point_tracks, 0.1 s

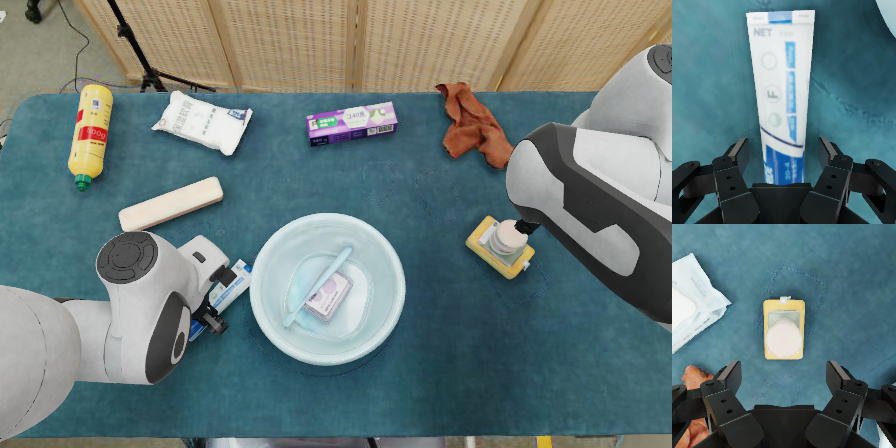R 319 -23 713, 0 37 93, -68 68 -27, 75. L -240 160 825, 0 37 93, 76 60 -24, 62. Camera 852, 0 -37 -93
0: (574.7, 173.5, 0.601)
1: (554.2, 189.3, 0.725)
2: (520.2, 229.8, 0.700)
10: (184.2, 296.6, 0.713)
11: (220.6, 326.0, 0.815)
12: (189.6, 297.1, 0.835)

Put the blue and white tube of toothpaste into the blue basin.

0: (574.7, 173.5, 0.601)
1: (554.1, 189.4, 0.725)
2: (520.2, 229.8, 0.700)
10: (184.3, 296.8, 0.714)
11: (212.9, 318.9, 0.821)
12: (197.1, 304.1, 0.831)
